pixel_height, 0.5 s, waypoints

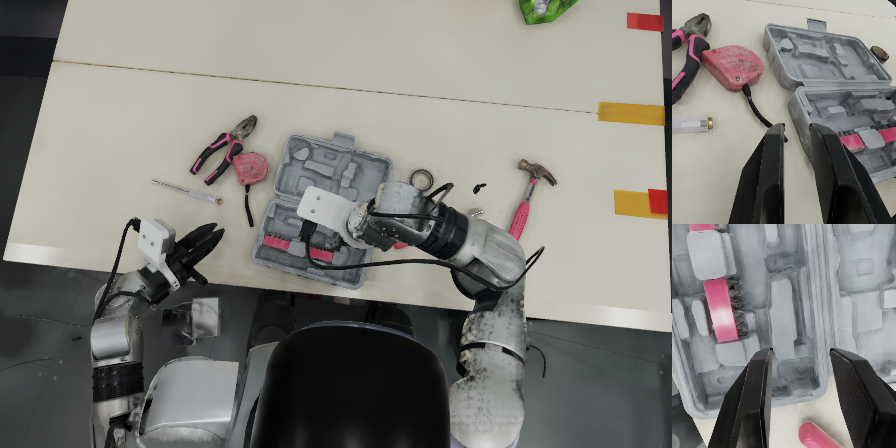R 18 681 142, -23 96 19, 39 -9 92, 31. L -188 670 134, 61 37 71, 79 -32 -51, 12. Camera 755, 1 98 21, 100 -1 0

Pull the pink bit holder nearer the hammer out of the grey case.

R320234067489490486499 L215231084500500500499
